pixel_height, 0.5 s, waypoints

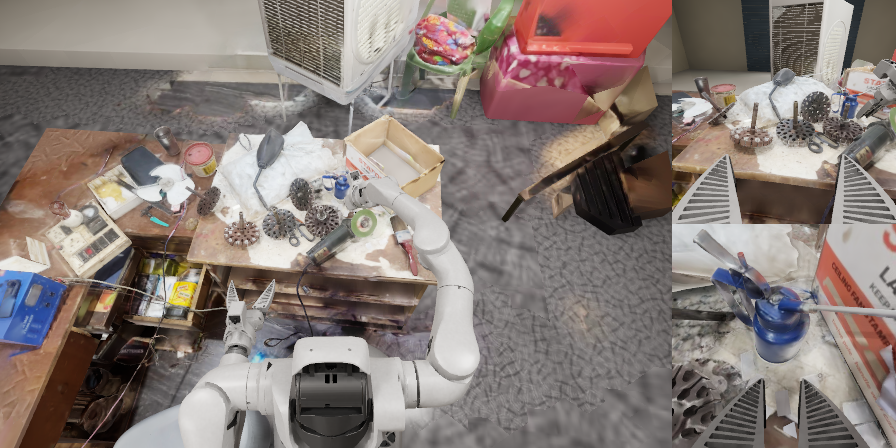R 42 1271 834, -18 87 47, 93 0 36, 39. L -273 1119 427, 0 38 92, 100 -2 1, 119. Camera 1311, -1 87 50, 100 1 0

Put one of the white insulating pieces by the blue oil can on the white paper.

R350202037499500499501
